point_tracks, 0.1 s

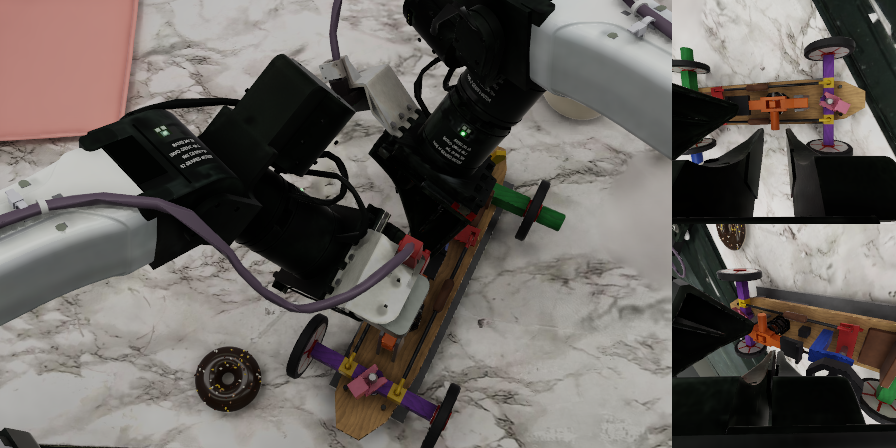R 79 16 604, -46 62 64, 41 -49 77, 2. L 32 55 585, 71 47 52, -47 87 -15, 23. Camera 697, -5 -41 -91
0: (503.9, 151.7, 0.527)
1: (418.3, 248.4, 0.595)
2: (425.8, 235.9, 0.612)
10: (268.5, 221.6, 0.523)
11: (361.4, 307.4, 0.582)
12: (383.6, 264.7, 0.588)

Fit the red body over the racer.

0: (545.3, 132.5, 0.490)
1: (447.4, 237.1, 0.558)
2: (455.3, 222.4, 0.577)
10: (265.6, 216.8, 0.516)
11: (361.1, 303.3, 0.575)
12: (383.6, 260.0, 0.581)
